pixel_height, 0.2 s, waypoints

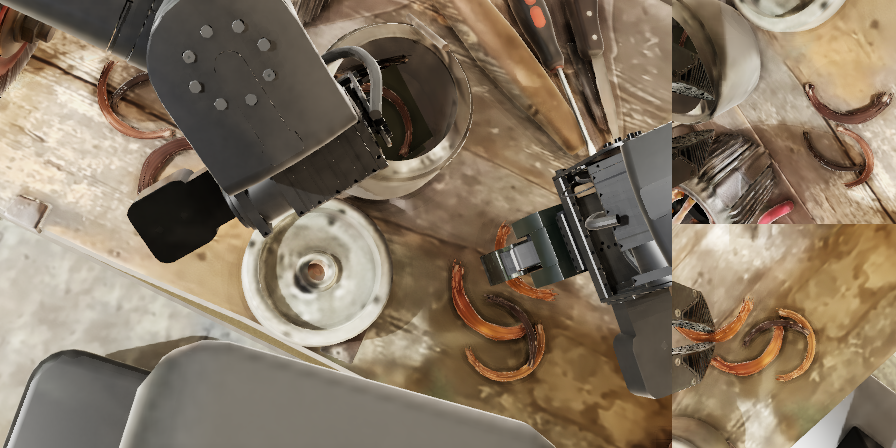R 299 781 119, -1 100 -1, -94 -1 -34, 10. L 95 720 255, 10 87 48, -57 -34 74, 29. Camera 840, 17 97 19, 99 -17 0

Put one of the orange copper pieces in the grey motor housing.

R509238088501499499490 L274104115492496499501
